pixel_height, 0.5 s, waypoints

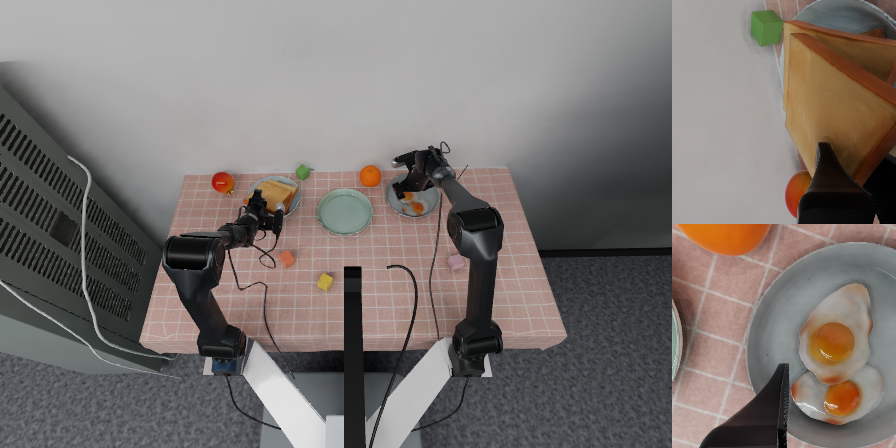R 223 917 684, -4 97 24, 93 -6 37, 83. L -257 904 633, 3 55 83, -23 81 -53, 21. Camera 976, -2 85 52, 100 2 0

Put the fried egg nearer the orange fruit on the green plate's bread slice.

R411192059499499500499 L260200093510499496488
